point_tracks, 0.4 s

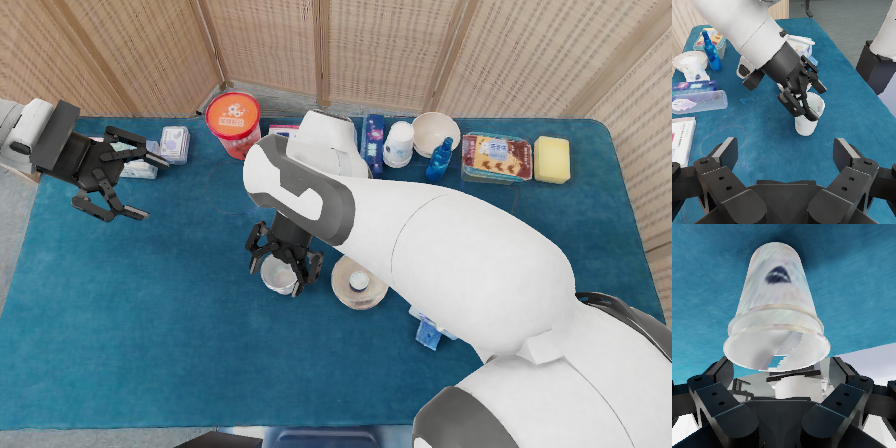R -116 108 760, -33 84 43, 87 45 -20, 85. L -299 -57 658, 80 36 49, -19 92 -35, 85. Camera 854, 1 -36 -93
0: (293.0, 228.0, 0.709)
1: (252.1, 267.9, 0.770)
2: (298.4, 294.0, 0.749)
10: (72.8, 157.9, 0.600)
11: (142.7, 218.6, 0.640)
12: (165.2, 162.3, 0.677)

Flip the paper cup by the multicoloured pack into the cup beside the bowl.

0: (301.1, 197.8, 0.668)
1: (257.3, 242.5, 0.730)
2: (306.6, 269.1, 0.710)
10: (72.8, 158.0, 0.599)
11: (142.8, 218.8, 0.640)
12: (165.3, 162.4, 0.676)
